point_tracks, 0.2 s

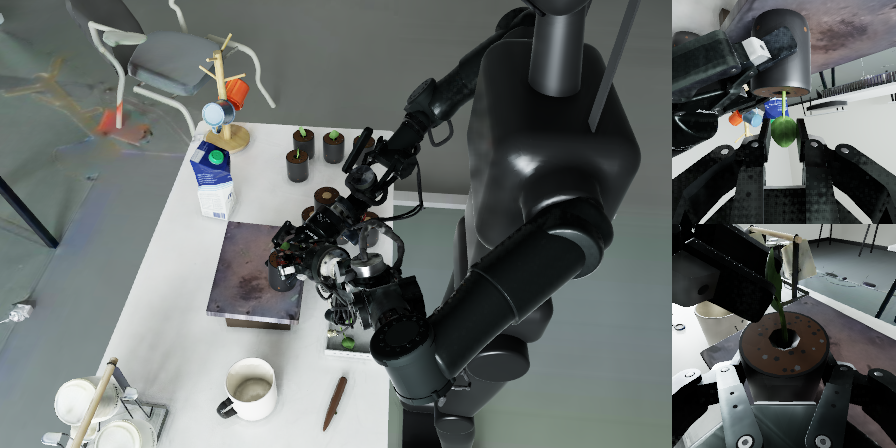R -117 102 1164, -67 71 -22, -71 -52 48, 63. L -96 53 1107, -57 -14 81, -79 35 -50, 27. Camera 1057, 0 -68 -73
0: (319.0, 232.2, 1.191)
1: (293.2, 284.6, 1.144)
2: (266.9, 261.9, 1.184)
10: (320.8, 262.5, 1.010)
11: (277.5, 255.5, 1.095)
12: (297.5, 246.4, 1.119)

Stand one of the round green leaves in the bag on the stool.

0: (319.0, 232.2, 1.191)
1: (291.4, 283.1, 1.147)
2: (268.5, 263.3, 1.182)
10: (320.7, 267.2, 1.019)
11: (278.2, 259.9, 1.105)
12: (297.4, 251.0, 1.127)
